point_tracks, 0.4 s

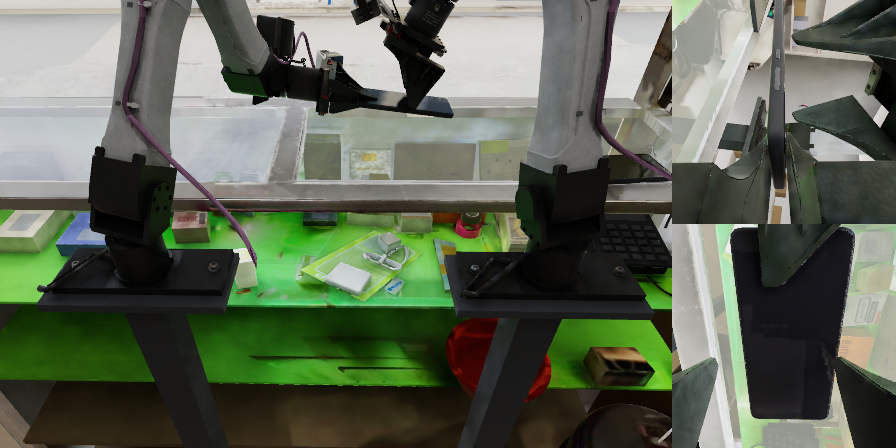R 122 -224 767, -44 72 53, 3 -58 82, 87. L 57 -213 786, 99 12 3, 11 -80 -59, 9. Camera 661, -1 -78 -62
0: (450.3, 21.1, 0.703)
1: (412.3, 101.4, 0.724)
2: (406.2, 79.6, 0.811)
10: (299.4, 90.5, 0.782)
11: (370.5, 91.1, 0.777)
12: (367.9, 107.4, 0.794)

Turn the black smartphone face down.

0: (495.0, 10.3, 0.675)
1: (443.9, 90.3, 0.709)
2: (447.5, 67.5, 0.791)
10: (299.7, 90.4, 0.782)
11: (370.3, 93.5, 0.781)
12: (368.4, 104.3, 0.794)
